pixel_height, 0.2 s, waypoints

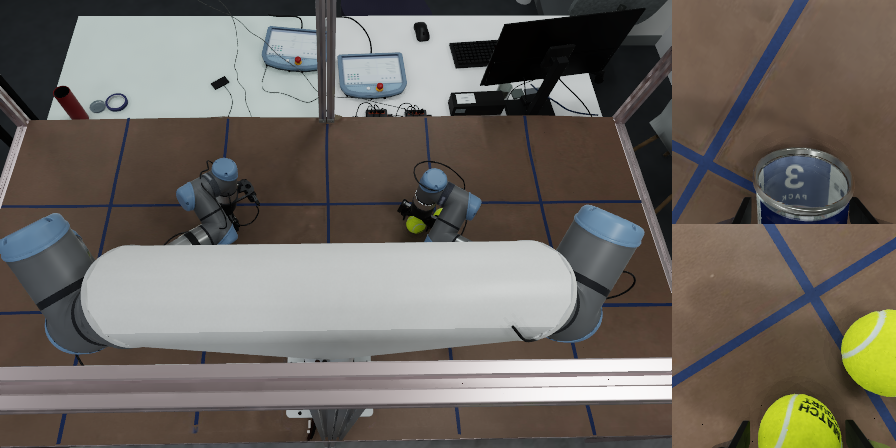R 307 1547 754, 0 100 0, 87 0 -49, 87. L -374 1542 749, -18 98 -12, 55 0 -83, 87. Camera 1575, 1 90 44, 100 -1 0

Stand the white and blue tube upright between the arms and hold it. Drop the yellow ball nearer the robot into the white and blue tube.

R416224028501500499461 L225224033500500500461
